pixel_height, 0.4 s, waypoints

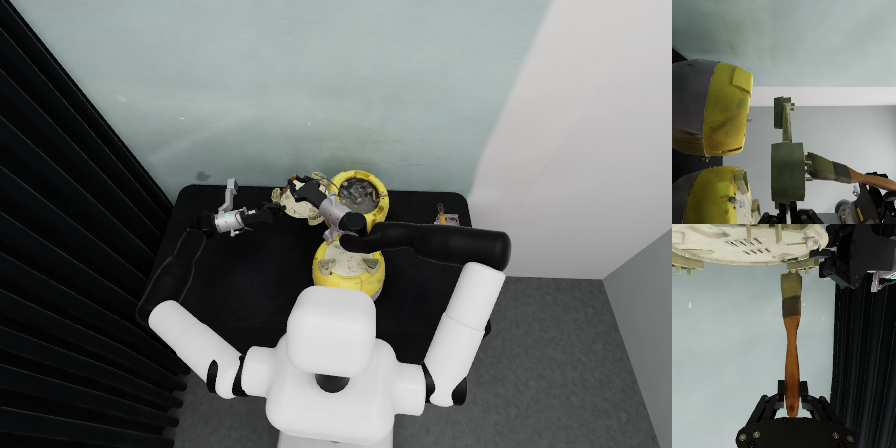R -119 906 717, -68 14 72, -73 3 -69, 18. L -164 1059 728, 97 -5 23, -5 -100 0, 4. Camera 1346, 0 85 53, 100 0 0

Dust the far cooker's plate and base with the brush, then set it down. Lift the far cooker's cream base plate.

R297191414498499500482 L285209287500499501496
